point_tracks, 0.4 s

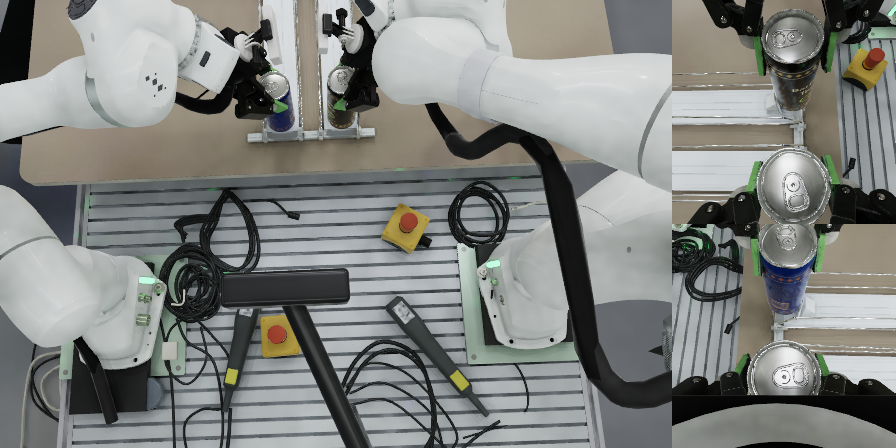R 6 -226 897, -49 23 84, -7 -97 23, 54. L -96 -220 902, 57 12 81, 12 97 -23, 52. Camera 992, 1 -23 -97
0: (379.8, 52.5, 0.796)
1: (341.2, 108.9, 0.888)
2: (337.9, 68.6, 0.905)
10: (226.1, 66.9, 0.805)
11: (280.6, 112.3, 0.894)
12: (276.5, 73.5, 0.911)

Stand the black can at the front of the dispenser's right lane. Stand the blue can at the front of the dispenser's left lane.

0: (377.5, 51.8, 0.824)
1: (339.6, 95.8, 0.921)
2: (338.1, 77.7, 0.928)
10: (229.1, 65.7, 0.832)
11: (280.5, 99.3, 0.926)
12: (278.7, 82.4, 0.934)
